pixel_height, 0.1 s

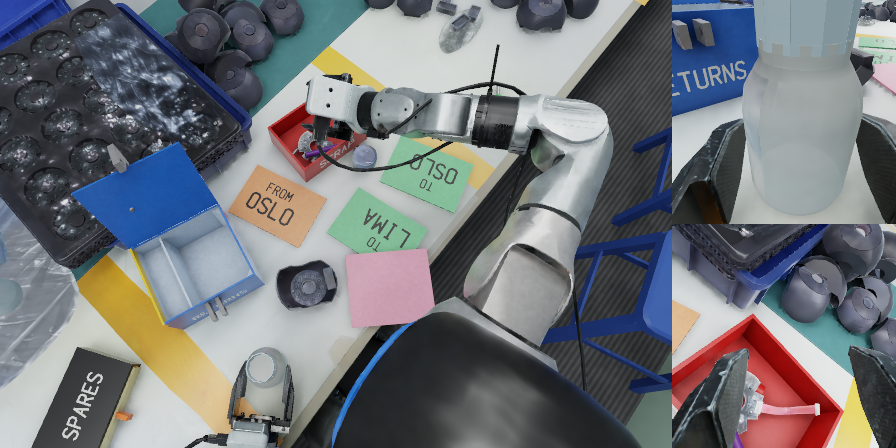R -40 561 370, -78 49 39, 17 -44 88, 55. L -101 653 -14, 9 3 100, 100 0 -9, 55. Camera 690, 0 95 31, 100 0 0

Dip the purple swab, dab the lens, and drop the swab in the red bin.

R301100141510490503501 L266370038500500500485
